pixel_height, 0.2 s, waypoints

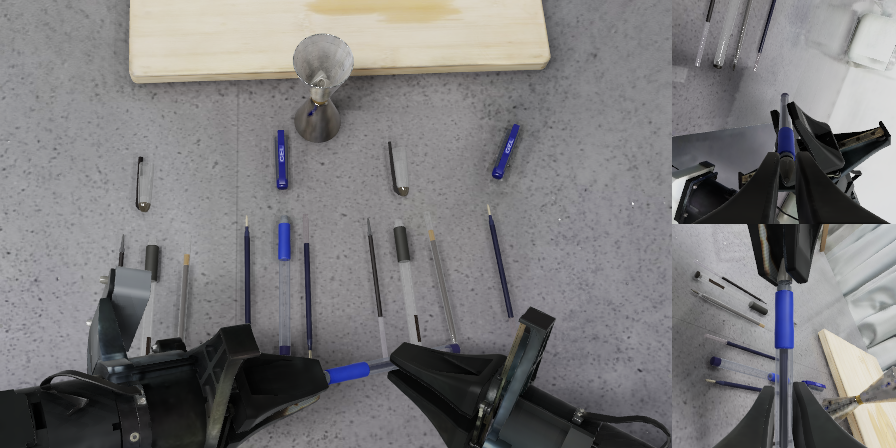R 85 612 90, -82 29 50, 16 -72 68, 9. L 11 582 76, 88 41 23, 32 -88 34, 7. Camera 718, 5 95 30, 100 -6 0

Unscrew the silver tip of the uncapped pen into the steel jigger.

R408368106500500500491 L297382136488495497493
